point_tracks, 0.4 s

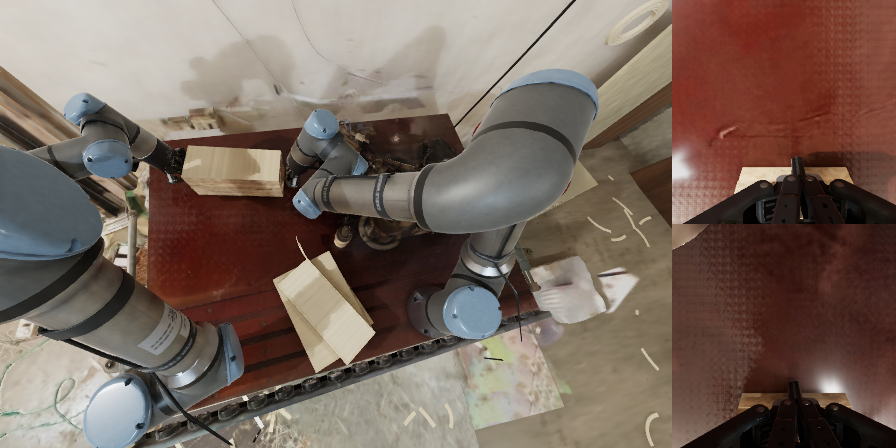R -171 -153 842, -46 30 84, 3 95 -32, 0. L -474 -158 807, 26 30 92, -3 -95 32, 0. Camera 776, 11 -33 -94
0: (298.5, 163.0, 0.742)
1: (287.5, 177.9, 0.845)
2: (287.3, 183.1, 0.839)
10: (162.4, 157.2, 0.697)
11: (195.8, 174.5, 0.810)
12: (194.8, 179.7, 0.804)

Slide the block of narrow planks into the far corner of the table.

0: (291.5, 157.4, 0.745)
1: (280.9, 173.3, 0.847)
2: (280.8, 178.3, 0.841)
10: (156.3, 154.9, 0.697)
11: (190.5, 172.4, 0.811)
12: (189.7, 177.6, 0.804)
